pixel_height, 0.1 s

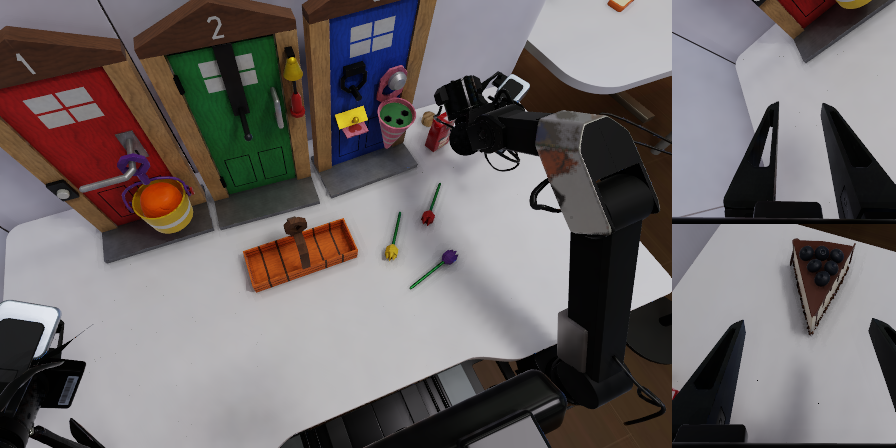R 337 580 559, 60 49 64, 71 4 -70, 73. L -323 411 100, -32 52 80, 83 56 -4, 28. Camera 677, 0 88 48, 100 0 0

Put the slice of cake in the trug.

R505126067495514498501 L041325267500500500499
